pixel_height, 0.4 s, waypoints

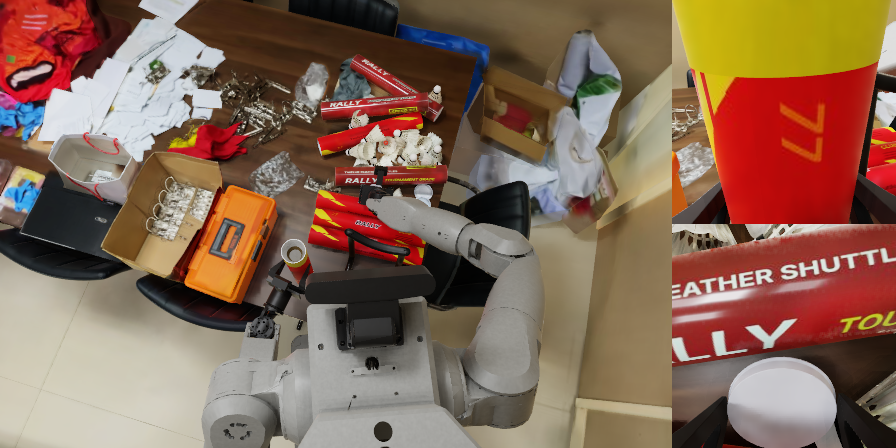R 128 1531 589, 1 87 50, 99 6 -13, 66. L -120 1326 294, 43 4 90, 90 0 -43, 67. Camera 1575, -1 95 30, 100 1 0

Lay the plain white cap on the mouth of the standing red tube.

R378187103500489491490 L298263249500500500493
